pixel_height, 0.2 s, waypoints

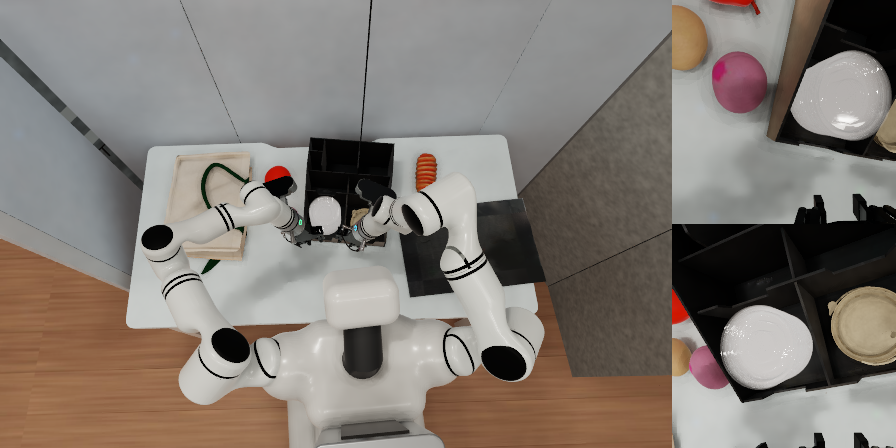R 13 1147 365, -28 96 10, 91 30 -30, 29. L -77 1147 369, 30 95 3, 94 -30 15, 30. Camera 1278, -1 94 34, 100 1 0

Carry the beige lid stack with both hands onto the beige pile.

R353251128499502500501 L318249125501500501501
